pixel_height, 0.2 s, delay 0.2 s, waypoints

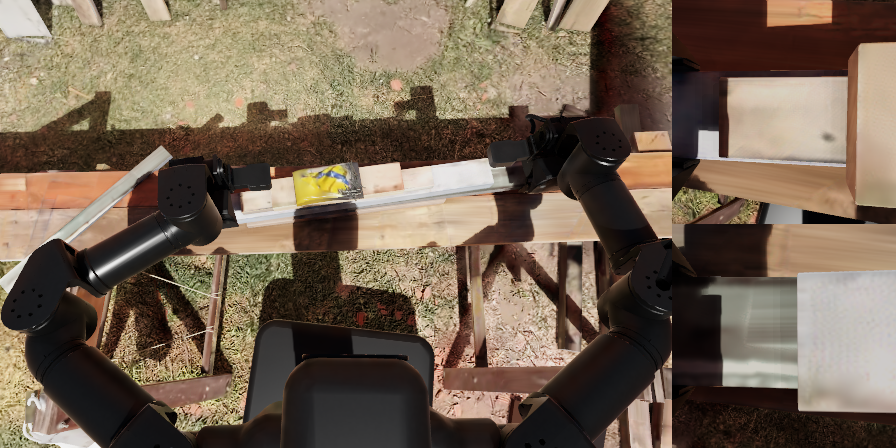R 445 974 385, 0 100 0, -12 0 99, 68. L -257 944 291, -1 100 0, 14 0 -99, 63. Camera 1015, 0 97 26, 100 0 0

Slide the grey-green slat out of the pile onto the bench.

R526175038500498500459 L224208071500499500460
